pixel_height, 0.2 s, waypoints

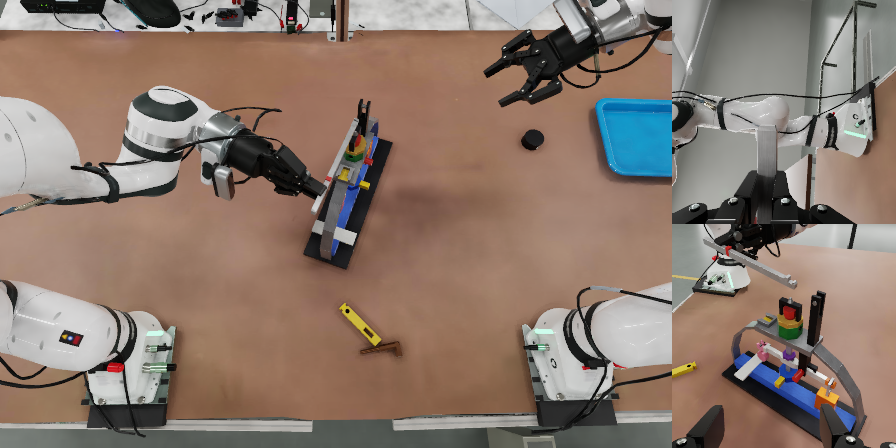R 316 645 537, -79 57 -21, -27 -1 96, 69. L -34 664 321, 87 9 -48, -15 98 -9, 14. Camera 1046, 0 93 36, 100 0 0

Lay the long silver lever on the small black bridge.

R495088401500500500501 L322180390489497495486
